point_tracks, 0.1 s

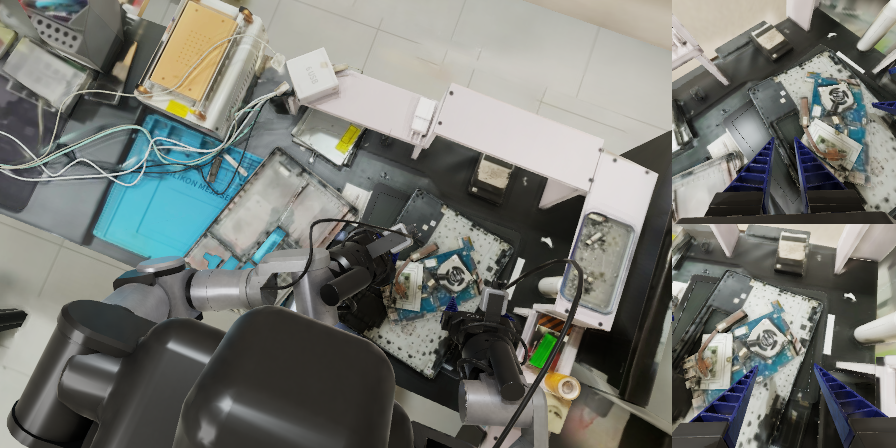R 280 160 1034, 9 -47 88, 99 15 -2, 81. L 115 44 1038, 58 -22 79, 48 87 -11, 30. Camera 1123, 0 -13 -99
0: (484.2, 342.7, 0.928)
1: (449.3, 299.1, 1.035)
2: (499.1, 306.7, 1.033)
10: (361.1, 261.9, 0.943)
11: (398.9, 256.6, 1.035)
12: (386.6, 234.9, 1.041)

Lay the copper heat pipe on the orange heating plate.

0: (485.8, 342.5, 0.928)
1: (450.7, 299.1, 1.035)
2: (500.3, 306.8, 1.033)
10: (369.5, 263.2, 0.943)
11: (406.4, 258.6, 1.035)
12: (394.5, 237.1, 1.041)
